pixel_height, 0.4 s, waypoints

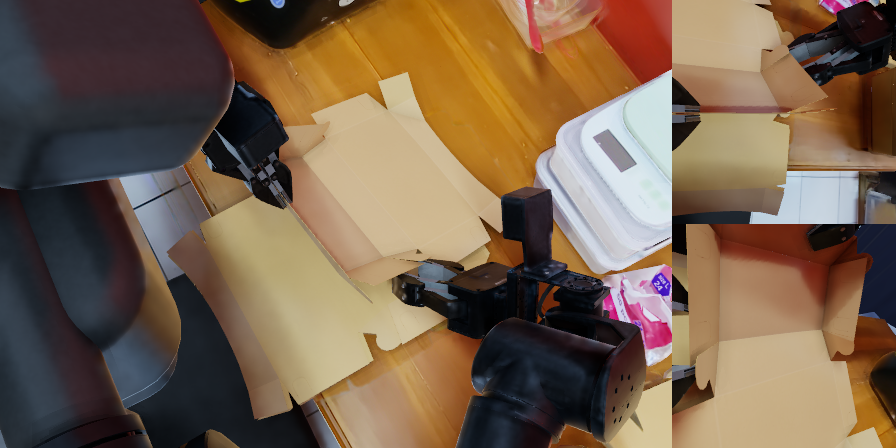R 89 861 242, -69 60 41, 72 54 43, 39. L -64 785 318, 40 84 -38, -79 10 -61, 2. Camera 966, 0 94 34, 100 0 0

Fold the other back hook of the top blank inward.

R407259112501499500501 L277191182500500500498
